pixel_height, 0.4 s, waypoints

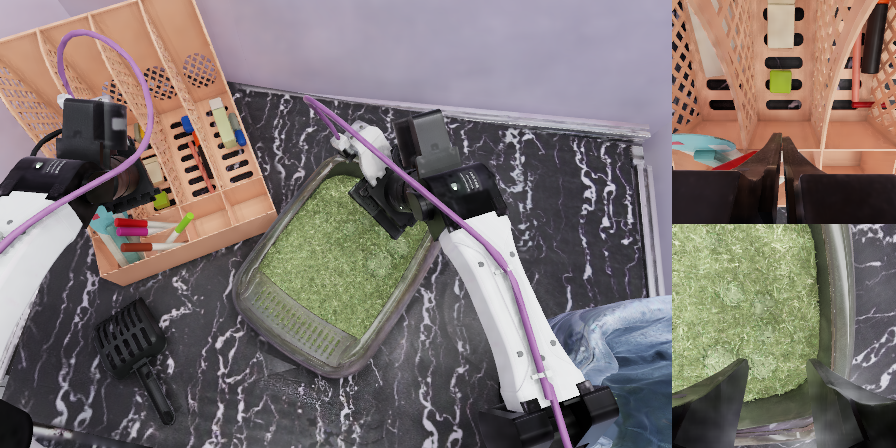R 88 657 259, -33 87 37, 65 -7 75, 51. L -319 654 283, -20 85 48, 92 0 38, 0. Camera 775, 0 94 33, 100 0 0

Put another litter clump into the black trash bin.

R387212114497496501501 L144193121
